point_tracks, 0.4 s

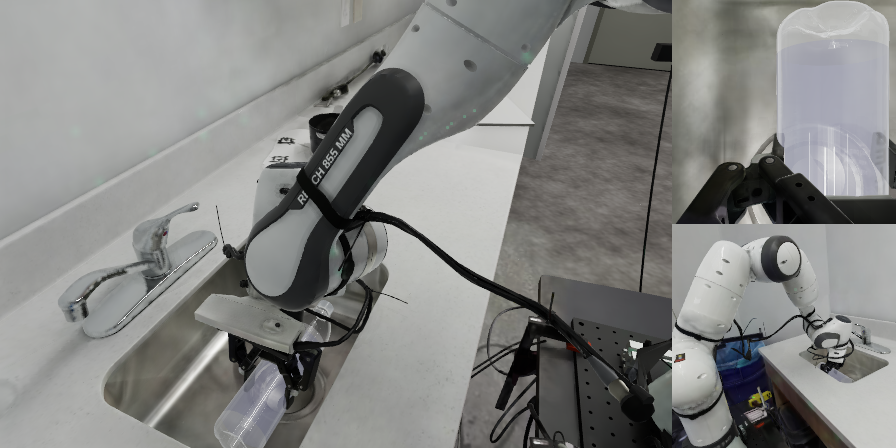R -100 251 637, -13 95 29, -91 -23 34, 65. Camera 460, 0 -82 -57
0: (276.0, 322.3, 0.602)
1: (293.6, 404.9, 0.622)
2: (244.3, 383.6, 0.652)

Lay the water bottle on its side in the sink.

0: (276.5, 327.1, 0.605)
1: (281.6, 404.2, 0.632)
2: (255.5, 392.7, 0.647)
